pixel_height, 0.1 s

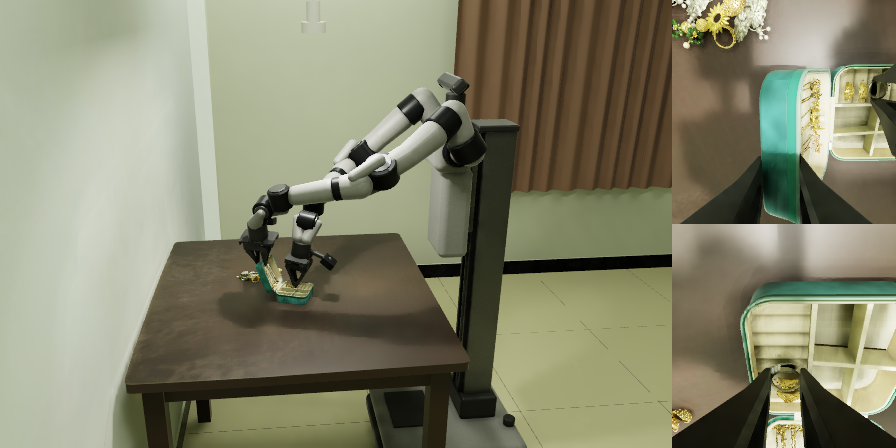R -119 792 1664, -15 99 4, -24 0 -97, 18. L -218 721 1648, 4 98 21, 97 1 -23, 20. Camera 831, 0 34 94, 100 0 0

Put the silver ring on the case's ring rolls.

R297283033501500500494 L262262110500500500498
